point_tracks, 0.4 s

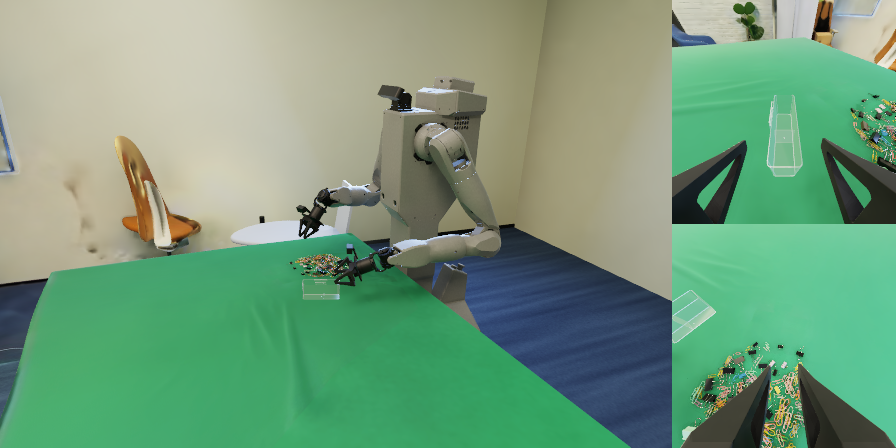R -151 52 2009, -50 83 -25, -68 -20 71, 32. L 5 204 1729, -93 35 14, 1 -35 94, 89. Camera 879, 0 -94 -34
0: (316.5, 213.7, 2.039)
1: (306.6, 236.6, 1.991)
2: (299.5, 234.1, 2.028)
10: (365.8, 265.5, 1.712)
11: (337.3, 269.6, 1.780)
12: (337.2, 282.5, 1.678)

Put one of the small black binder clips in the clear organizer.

0: (305.8, 224.2, 2.002)
1: (301.0, 250.6, 1.978)
2: (293.6, 247.9, 2.011)
10: (365.8, 265.5, 1.712)
11: (337.2, 269.6, 1.779)
12: (337.2, 282.4, 1.677)
